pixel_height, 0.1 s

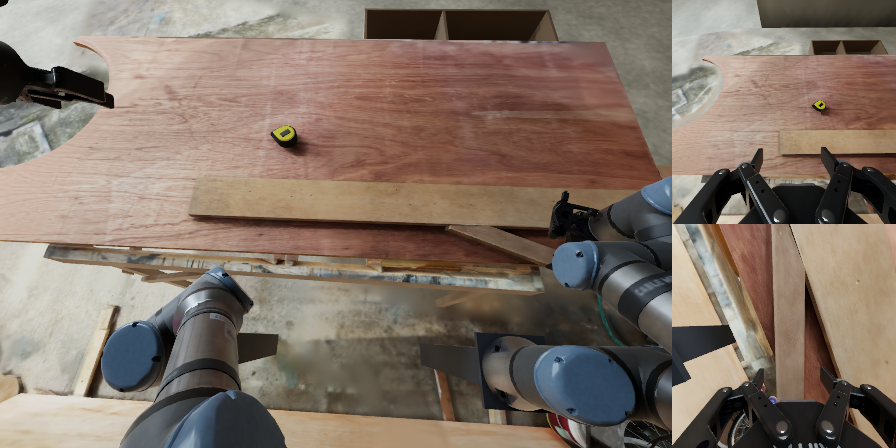R 531 726 204, 0 100 0, 40 0 92, 88. L -413 349 353, 4 88 47, 100 -2 -5, 88. Camera 765, -3 93 37, 100 3 0

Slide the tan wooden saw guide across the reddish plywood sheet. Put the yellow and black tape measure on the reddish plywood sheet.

R551252039 L105093394491490491500
